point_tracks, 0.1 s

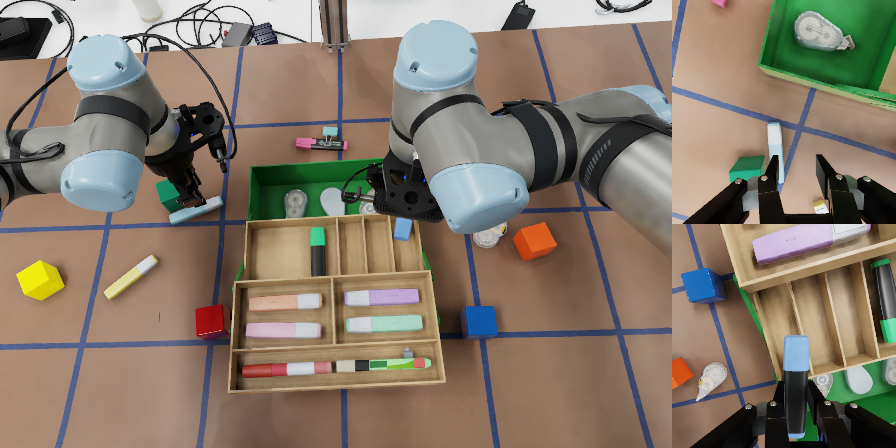R 114 -31 693, 5 41 91, -98 -17 13, 25. L -253 -57 785, 5 41 91, 34 85 -40, 39. Camera 793, -5 -41 -91
0: (415.8, 164.6, 0.583)
1: (421.1, 206.9, 0.690)
2: (393.4, 202.4, 0.696)
10: (170.3, 155.9, 0.676)
11: (200.3, 206.1, 0.773)
12: (193.4, 179.5, 0.797)

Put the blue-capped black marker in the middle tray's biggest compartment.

0: (332.3, 184.9, 0.574)
1: (343.4, 222.4, 0.683)
2: (330.6, 222.0, 0.684)
10: (165.2, 150.3, 0.711)
11: (195.2, 198.8, 0.808)
12: (187.5, 174.0, 0.832)
